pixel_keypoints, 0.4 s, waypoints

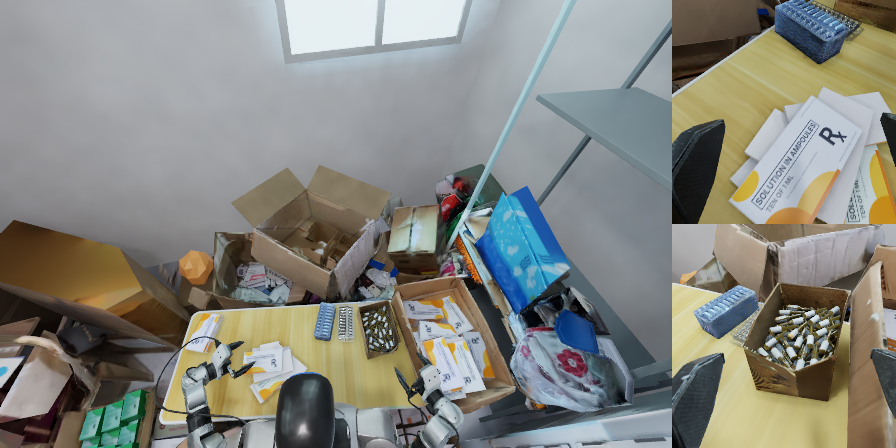R 227 438 822, -44 -44 78, 89 -33 32, 82. L -312 451 908, 73 -16 67, 64 53 -56, 82. Camera 1125, -3 -67 -74

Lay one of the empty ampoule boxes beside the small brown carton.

L381697554421702534413661536
